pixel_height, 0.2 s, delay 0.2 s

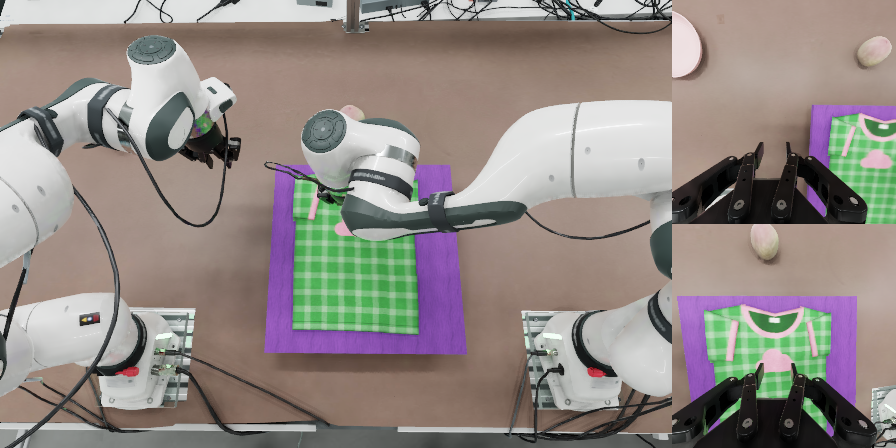R 28 855 333, 15 99 8, 99 -14 -8, 47. L -280 822 421, 0 100 0, 100 0 -1, 40. Camera 1042, -2 95 32, 100 2 0

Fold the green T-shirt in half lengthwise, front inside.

R342217176494501511506 L220162221500500500501
